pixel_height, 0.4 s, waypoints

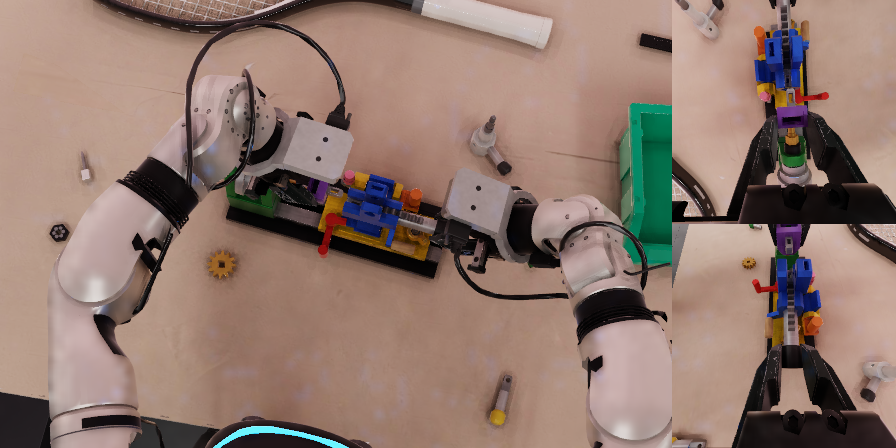R 113 860 243, -68 70 20, 29 0 96, 20. L -22 837 283, 48 86 -15, -32 1 -95, 28. Camera 936, 0 96 28, 100 0 0

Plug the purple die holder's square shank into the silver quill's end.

R442229075500500500480 L317187096501501500472
